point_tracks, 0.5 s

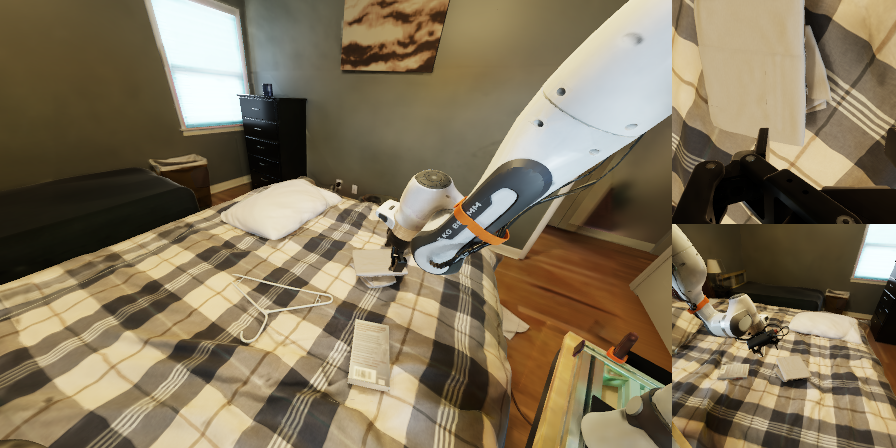R 178 111 716, -5 59 80, -1 80 -59, 85. Camera 641, 6 -85 -52
0: (400.4, 237.9, 0.619)
1: (387.7, 243.9, 0.747)
2: (392.1, 272.5, 0.684)

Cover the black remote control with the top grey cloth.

done
